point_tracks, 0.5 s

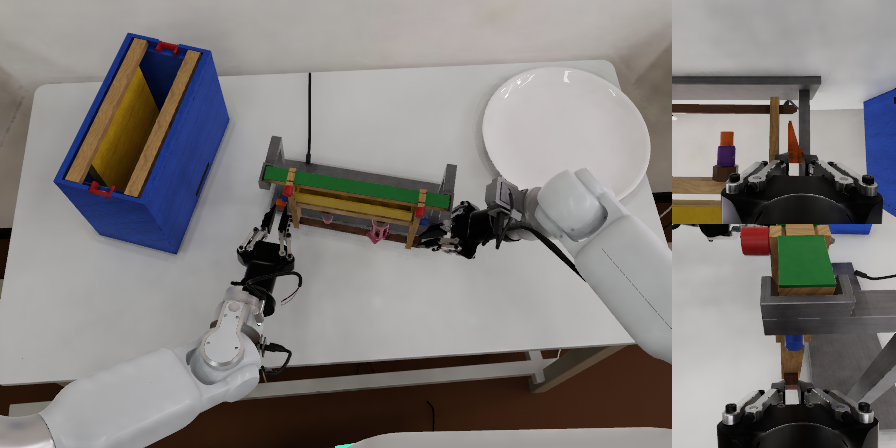R 147 30 1107, -61 20 77, 20 -90 39, 16. L -93 -27 1079, 18 -79 58, -98 -16 7, 16. Camera 1081, 0 -40 -91
0: (475.9, 227.7, 1.015)
1: (420.0, 250.8, 1.100)
2: (423.1, 232.0, 1.114)
10: (263.3, 267.7, 1.009)
11: (270.0, 206.2, 1.080)
12: (291.3, 209.8, 1.077)

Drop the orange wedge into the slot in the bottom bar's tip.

0: (475.9, 227.6, 1.015)
1: (420.8, 246.5, 1.103)
2: (422.5, 235.9, 1.111)
10: (265.1, 269.6, 1.017)
11: (276.5, 209.4, 1.088)
12: (288.1, 211.3, 1.086)
